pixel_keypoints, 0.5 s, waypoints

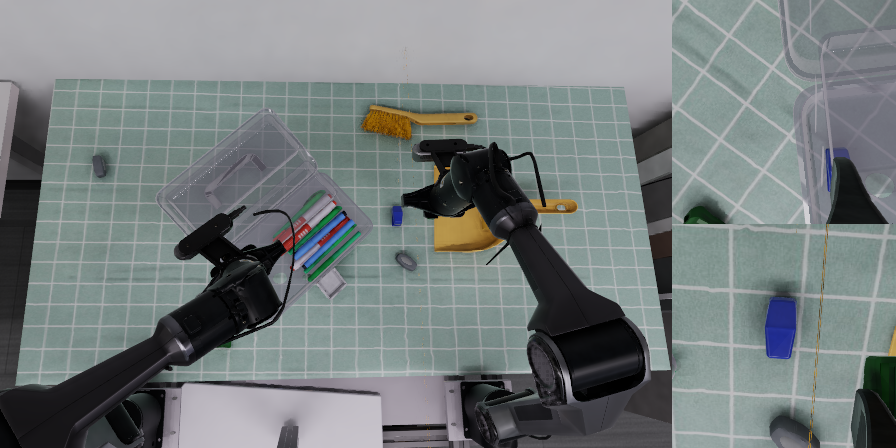R 176 -28 810, -7 20 98, 100 -3 7, 19. L -157 68 725, -26 -5 96, 80 -57 18, 26. Camera 868, 6 -21 -98

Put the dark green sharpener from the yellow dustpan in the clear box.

R554510448521534446531529451 L287445480319449486290465483
